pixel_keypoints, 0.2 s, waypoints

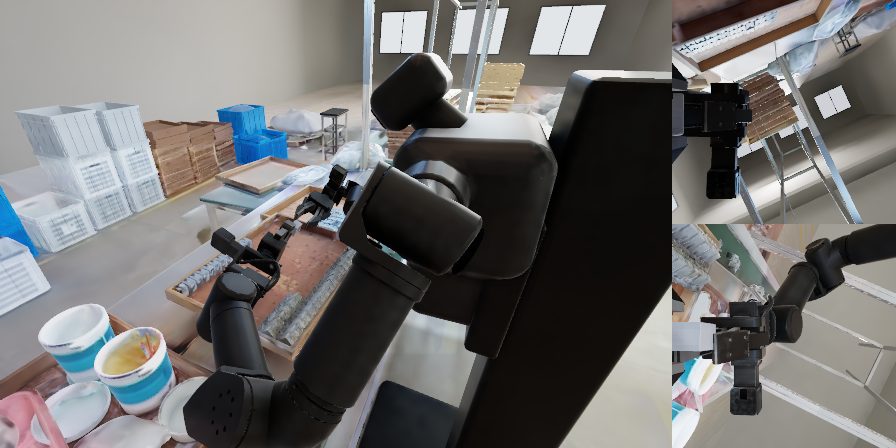R -93 -14 906, -41 46 -79, -83 -55 11, 33. L -131 17 851, 31 -51 80, 39 -70 -60, 30. Camera 698, 0 -87 -50

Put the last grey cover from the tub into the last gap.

R485470490476505489458487490 L431548500453506510451513489
